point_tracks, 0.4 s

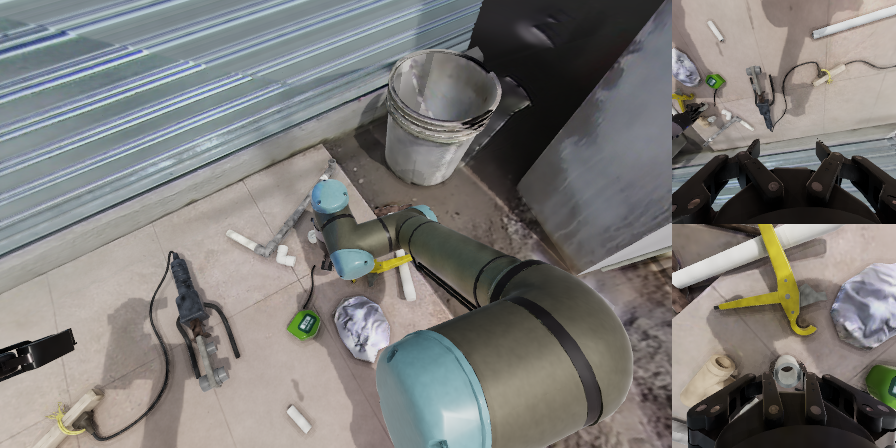R -11 98 941, 0 50 87, -19 85 -49, 39. L -412 170 462, -16 5 99, -94 28 -17, 88. Camera 899, 0 -49 -87
0: (331.3, 239.3, 0.838)
1: (334.0, 249.8, 0.956)
2: (329.8, 268.9, 0.927)
10: (-50.2, 384.7, 0.343)
11: (-8.9, 362.0, 0.453)
12: (77.1, 334.9, 0.471)

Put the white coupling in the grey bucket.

0: (331.1, 234.1, 0.814)
1: (332.6, 251.9, 0.923)
2: (331.1, 258.5, 0.913)
